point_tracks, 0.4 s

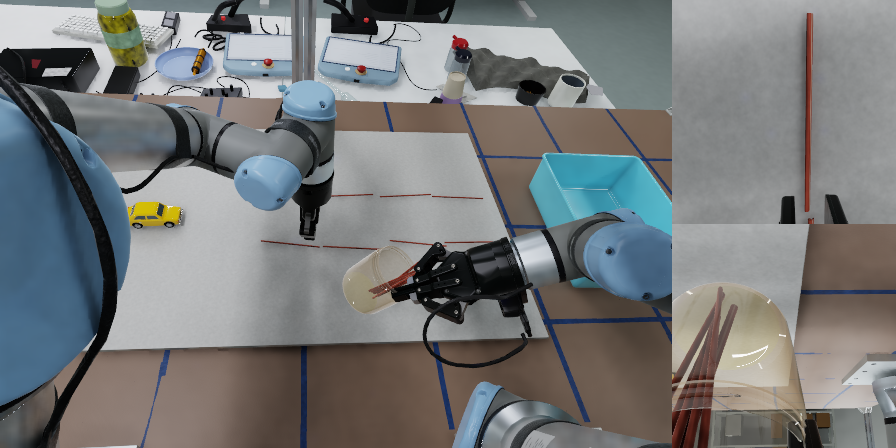R 100 108 615, -90 32 31, 6 78 -62, 4. L -53 15 805, -7 61 79, 7 -79 61, 18. Camera 711, 7 -61 -79
0: (479.0, 272.7, 0.577)
1: (399.3, 287.4, 0.622)
2: (401.8, 301.3, 0.607)
10: (310.9, 191.3, 0.710)
11: (310.9, 224.1, 0.817)
12: (308.7, 239.0, 0.793)

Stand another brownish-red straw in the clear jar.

0: (479.0, 272.9, 0.577)
1: (399.6, 288.7, 0.621)
2: (401.7, 300.3, 0.608)
10: (312.4, 195.9, 0.721)
11: (312.1, 227.9, 0.827)
12: (310.0, 242.6, 0.804)
